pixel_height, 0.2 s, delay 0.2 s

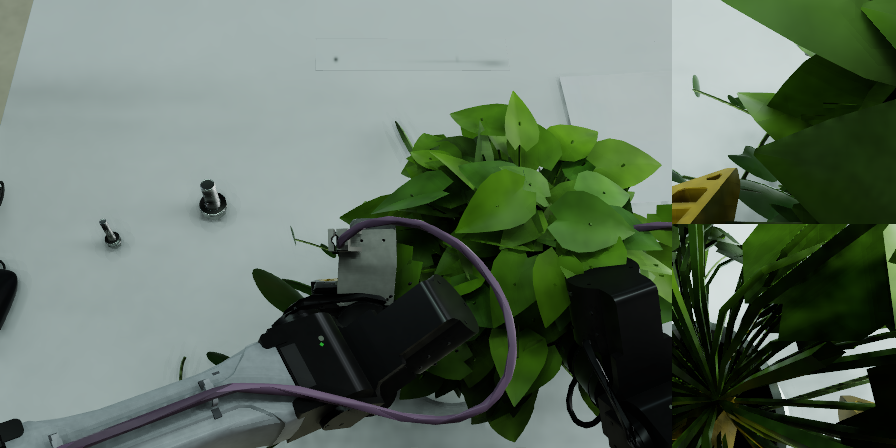R 222 708 306, -8 67 74, 99 11 0, 52. L 37 700 309, 8 66 75, 100 -10 -2, 53. Camera 876, 0 88 48, 100 0 0

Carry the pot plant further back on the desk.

R542289167508502502499 L386287167506497498499
